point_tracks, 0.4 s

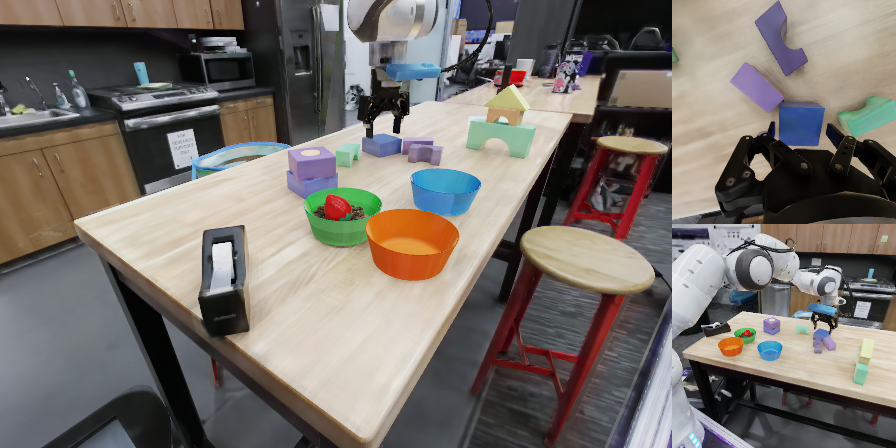R 124 -230 862, 2 88 47, -84 27 -48, 89. Camera 266, -1 -87 -49
0: (385.8, 86.9, 0.806)
1: (398.8, 133.4, 0.888)
2: (366.9, 139.3, 0.836)

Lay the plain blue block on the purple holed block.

0: (384.5, 94.4, 0.816)
1: (396.9, 139.4, 0.900)
2: (365.5, 145.8, 0.848)
